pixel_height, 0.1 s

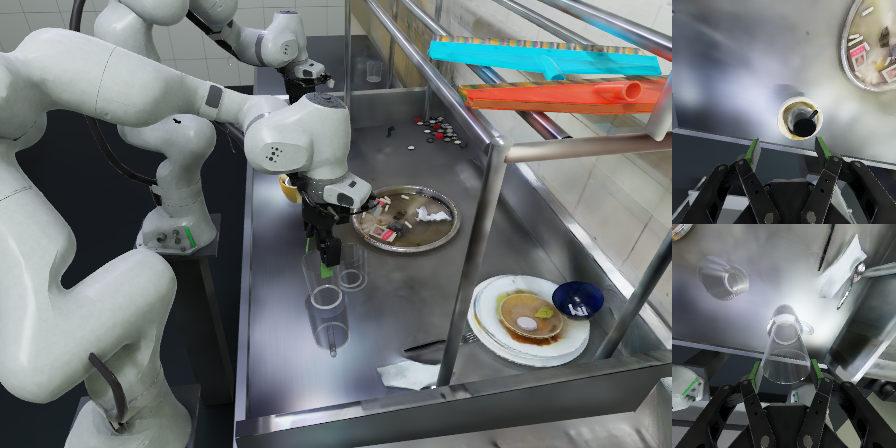R -29 625 684, -4 100 -5, 38 -3 -92, 76. L -103 634 1353, 10 100 0, 39 -4 -92, 87. Camera 850, 0 61 79, 100 -1 0

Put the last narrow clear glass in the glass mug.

R321273194501500502460 L303126216
